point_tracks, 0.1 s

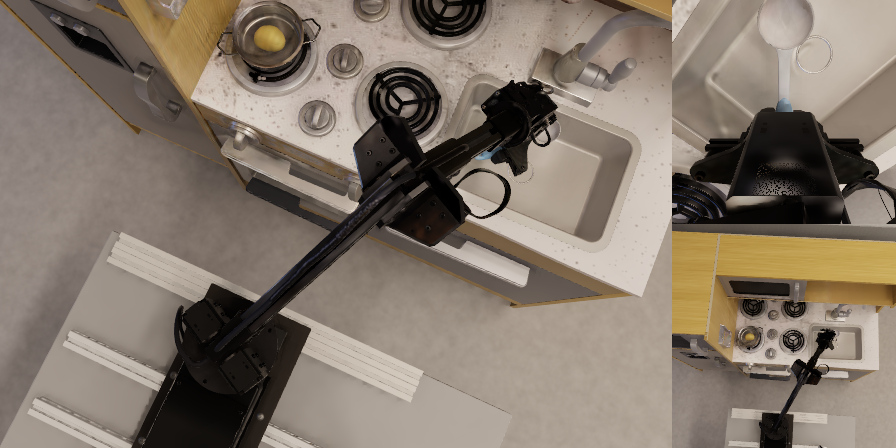R 227 -106 854, 0 16 99, 36 92 -15, 17. Camera 832, 0 -17 -99
0: (523.9, 119.6, 0.736)
1: (492.4, 136.3, 0.857)
2: (503.0, 160.0, 0.851)

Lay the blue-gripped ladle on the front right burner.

0: (520.7, 102.8, 0.696)
1: (491.0, 127.6, 0.816)
2: (498.8, 140.2, 0.813)
